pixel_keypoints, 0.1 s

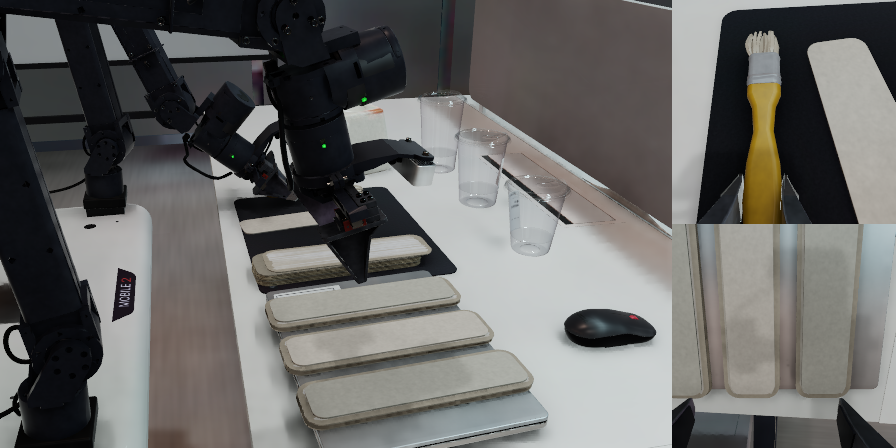R 11 28 721, 23 86 45, 27 39 -88, 80. L -79 -56 1252, 76 52 39, 18 41 -89, 22. Camera 475, 0 -92 -40

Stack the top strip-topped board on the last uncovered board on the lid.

R482379500499513497524574503 L400406506458462514457455498
